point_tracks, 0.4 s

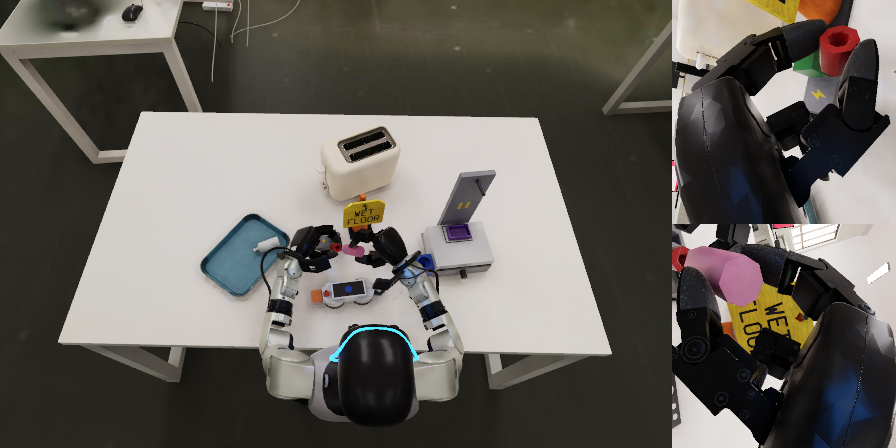R 51 69 1016, -79 14 59, -41 -85 -34, 27, tips 5 67 131, 3 103 127, -40 45 61. L -1 64 1092, 81 25 53, -22 97 -11, 23, tips -2 -72 130, -3 -99 133, -41 -42 56. Camera 1046, 0 -50 -87
0: (397.2, 245.7, 0.945)
1: (359.3, 258.3, 1.024)
2: (352.1, 243.2, 1.008)
3: (0.005, 0.067, 0.131)
4: (0.003, 0.103, 0.127)
5: (-0.040, 0.045, 0.061)
10: (298.0, 237.3, 1.028)
11: (333.8, 254.9, 1.089)
12: (337.2, 239.7, 1.094)
13: (-0.002, -0.072, 0.130)
14: (-0.003, -0.099, 0.133)
15: (-0.041, -0.042, 0.056)

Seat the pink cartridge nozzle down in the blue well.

0: (400.7, 243.8, 0.938)
1: (360.9, 252.9, 1.014)
2: (357.8, 246.3, 1.007)
10: (295.0, 238.4, 1.020)
11: (331.1, 251.8, 1.087)
12: (332.7, 244.7, 1.089)
14: (-0.003, -0.100, 0.133)
